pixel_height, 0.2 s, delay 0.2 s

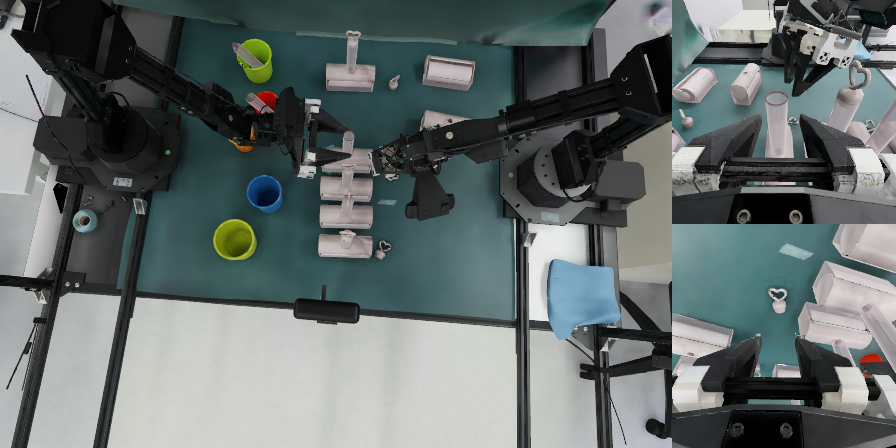R 137 794 297, -11 97 24, -97 -5 -24, 37. L 28 774 322, 98 19 -5, -6 0 -100, 42. Camera 901, 1 98 20, 100 -1 0

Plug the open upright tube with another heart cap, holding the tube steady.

R398166075501489495501 L346144127500500500501
